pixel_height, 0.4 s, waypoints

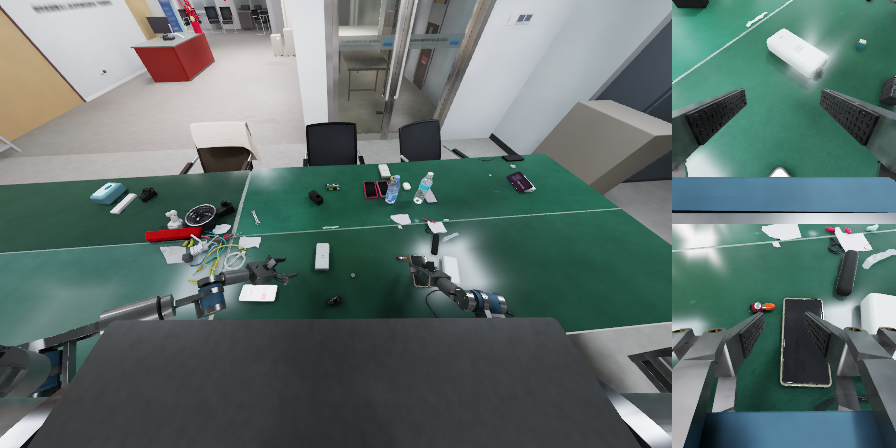R 382 828 398, 3 74 67, 100 0 -5, 53. L -210 811 382, 49 73 48, 69 0 -72, 91. Base. Camera 892, 0 79 62, 100 0 0

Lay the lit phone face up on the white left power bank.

R425267058497504500540 L292267081500500500501
